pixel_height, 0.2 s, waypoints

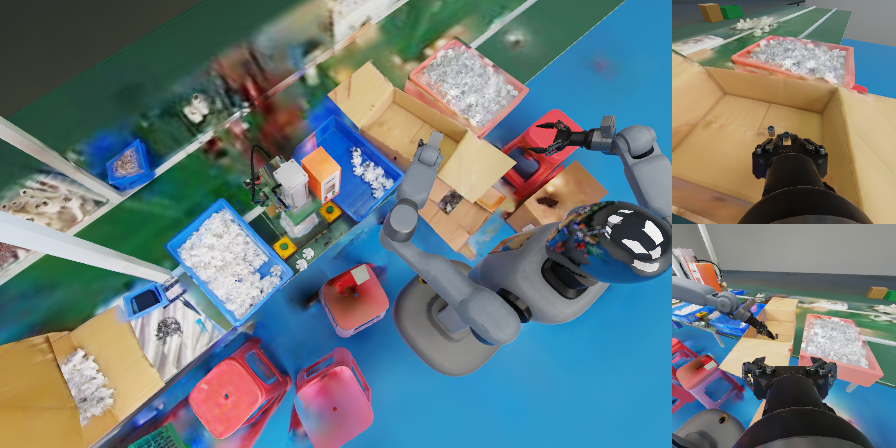R 720 1116 670, -73 57 38, 47 1 88, 103. L 404 1320 745, 26 77 59, 92 -1 -40, 18. Camera 1373, 0 96 29, 100 0 0

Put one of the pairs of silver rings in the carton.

L428147036500500500482
